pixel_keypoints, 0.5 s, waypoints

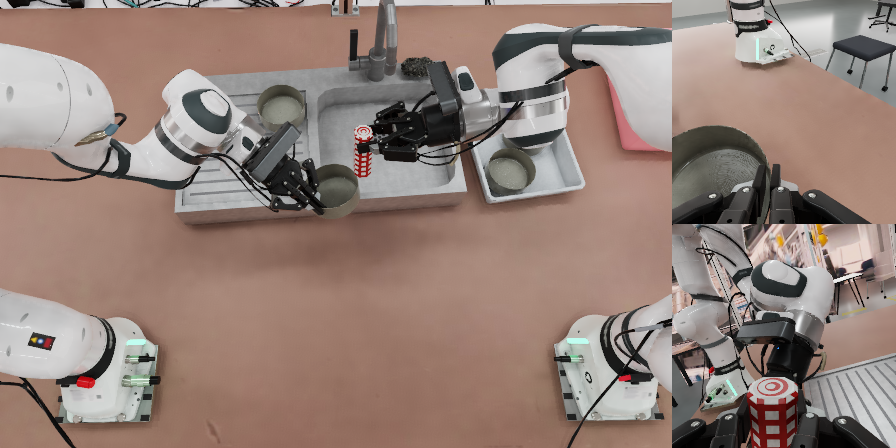R 49 -155 836, -98 18 11, -8 -79 61, 38. L -34 -32 921, 72 63 31, -55 78 -30, 9. Camera 1037, -1 -36 -93

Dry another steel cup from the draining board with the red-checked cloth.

R646358450578384500578375474 L439418500480483501486471498
